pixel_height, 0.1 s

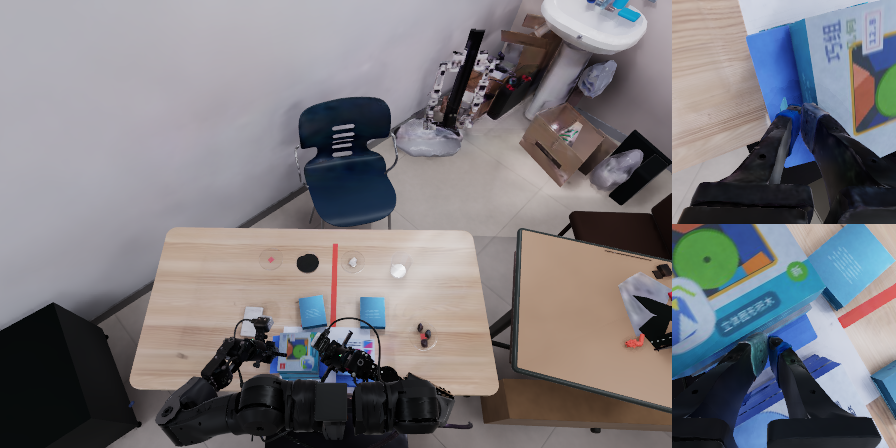R -43 1237 272, -53 77 35, 52 -3 85, 0. L -184 1241 270, 40 90 17, 91 -36 -23, 0. Camera 1370, 0 86 50, 100 0 0

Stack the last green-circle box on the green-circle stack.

R323352131500497505500 L276353127500502494500
